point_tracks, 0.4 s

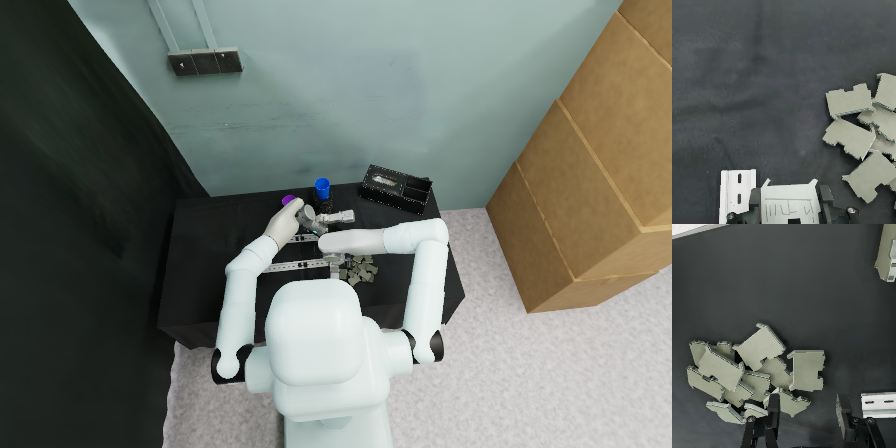R 21 175 1378, 13 39 91, -99 -2 15, 46. L 27 66 1458, 59 38 71, 8 85 -52, 47. Camera 1336, -2 -52 -85
0: (337.8, 259.8, 1.268)
1: (349.9, 269.2, 1.373)
2: (333.1, 268.5, 1.383)
10: (324.7, 229.4, 1.372)
11: (343.3, 247.2, 1.441)
12: (341.8, 233.0, 1.475)

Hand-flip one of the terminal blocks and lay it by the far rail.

0: (337.9, 259.5, 1.268)
1: (350.2, 268.9, 1.373)
2: (333.2, 268.2, 1.383)
10: (327.2, 234.0, 1.397)
11: (345.2, 250.2, 1.468)
12: (344.1, 238.5, 1.497)
